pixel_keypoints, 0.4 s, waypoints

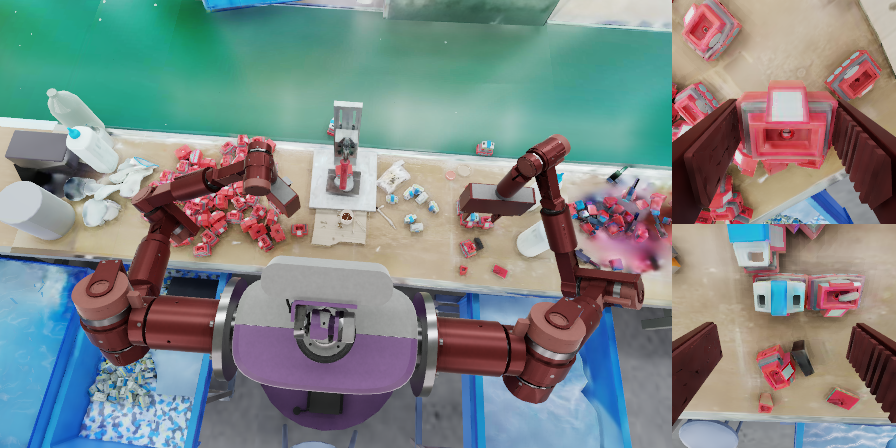R 406 -20 1131, -2 35 94, 100 8 0, 72. L -163 -58 1118, -1 32 95, 70 68 -22, 47. Camera 1148, 1 -32 -95

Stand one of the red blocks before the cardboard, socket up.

R659437435627464442654468443 L436443500448479501436460499
